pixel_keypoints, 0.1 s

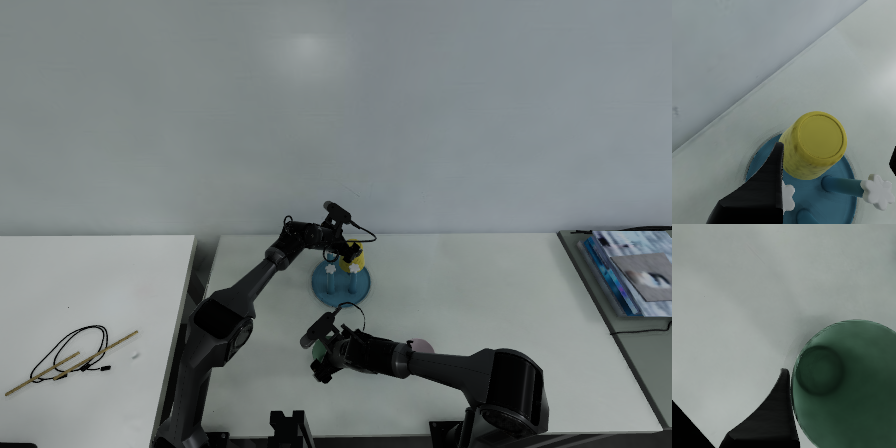R -15 321 831, -29 38 88, 69 -55 47, 77. L 31 54 950, 51 14 85, 69 52 -50, 83. Camera 940, 1 -64 -77

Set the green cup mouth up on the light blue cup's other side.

R510694508483715513505679502 L489523503525545502497512504
